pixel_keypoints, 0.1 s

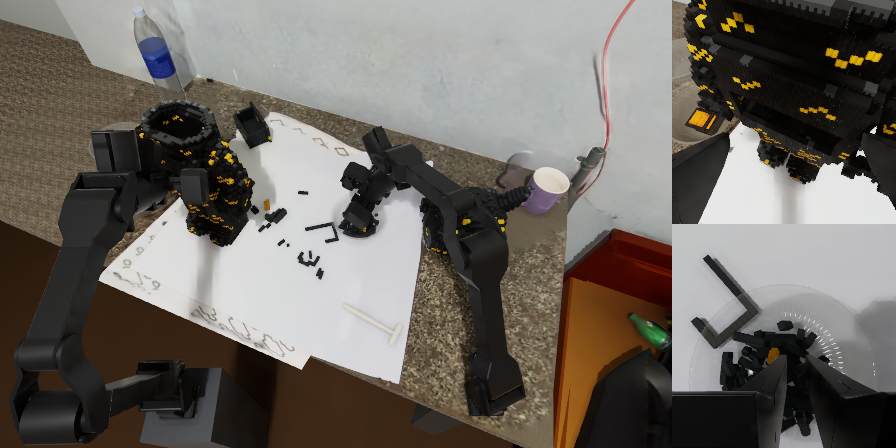R 56 -48 979, -38 35 86, 45 -74 50, 12. L -325 -86 743, -2 -28 96, 100 0 2, 86. Camera 861, 1 -56 -83

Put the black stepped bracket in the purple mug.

R545437486 L307453500362435500308434500
